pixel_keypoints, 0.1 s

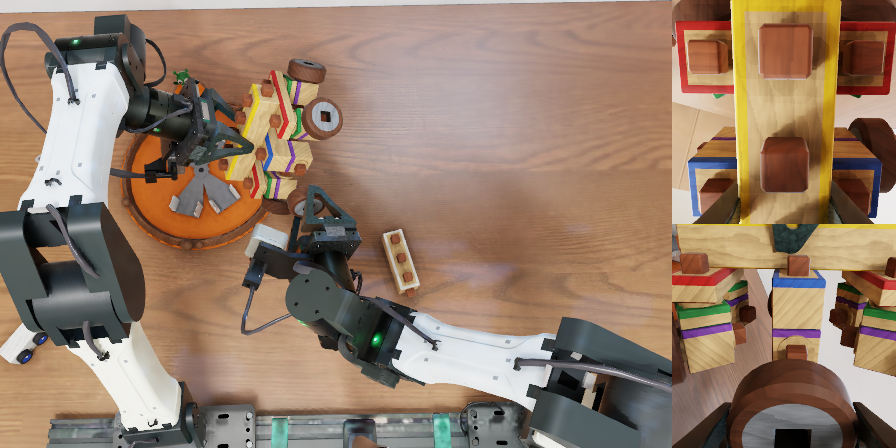R -36 -25 745, -24 -83 50, 36 -56 -75, 51. L -127 -119 771, 77 15 62, -25 -83 51, 31. Camera 887, 0 -32 -95

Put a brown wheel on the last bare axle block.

R493590499468481479476461520 L325337500407364490409380510
